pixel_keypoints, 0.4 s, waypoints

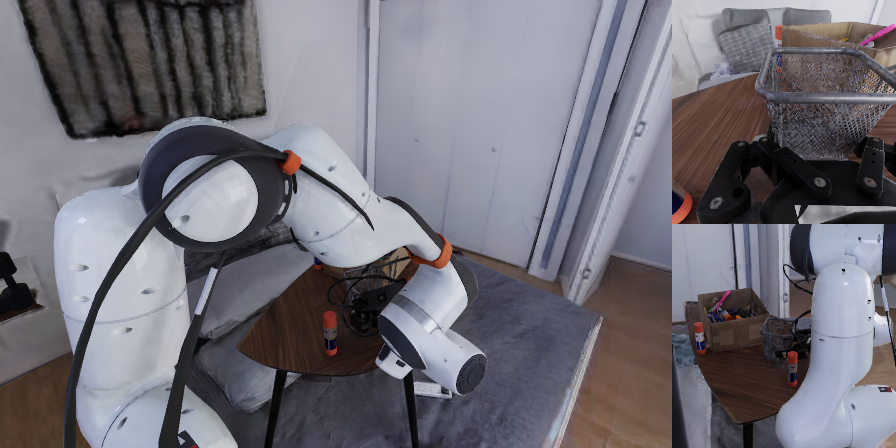R 79 199 818, -38 -10 92, 91 -20 35, 81. Camera 581, -1 -89 -45

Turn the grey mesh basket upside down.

R562615461523601473544583455
